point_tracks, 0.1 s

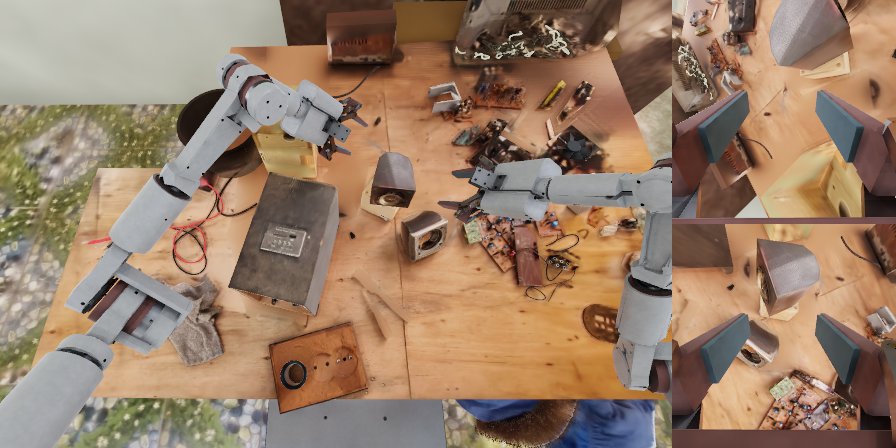R 229 -69 618, -35 -11 93, 43 -90 6, 59. L 39 -185 661, 52 1 85, -50 81 30, 59. Camera 814, -2 -37 -93
0: (502.2, 189.7, 0.506)
1: (442.8, 207.3, 0.615)
2: (459.0, 171.8, 0.620)
10: (322.6, 120.8, 0.559)
11: (344.6, 153.7, 0.673)
12: (363.9, 120.5, 0.650)

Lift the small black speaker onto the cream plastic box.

done
